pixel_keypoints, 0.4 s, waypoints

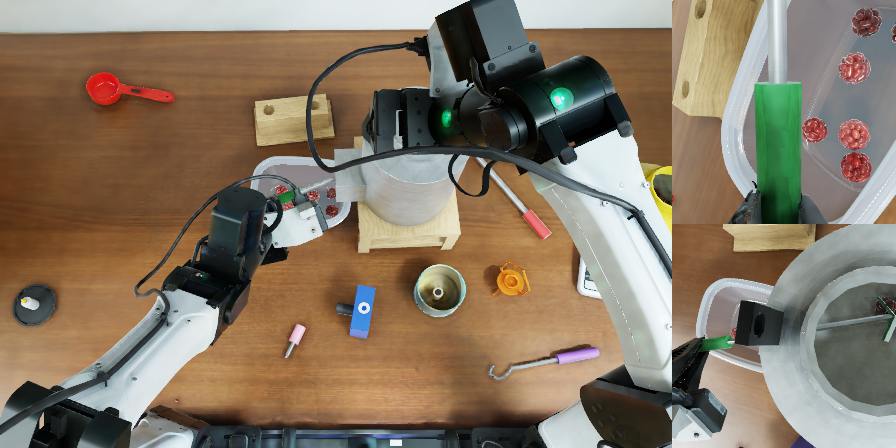R 86 -111 652, -36 -7 93, 93 -7 35, 95. L -98 -28 844, 17 -48 86, 36 85 40, 15. Camera 898, -1 -35 -94

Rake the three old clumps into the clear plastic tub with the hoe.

R632343500530359501613358499 L420539502442482498436466504
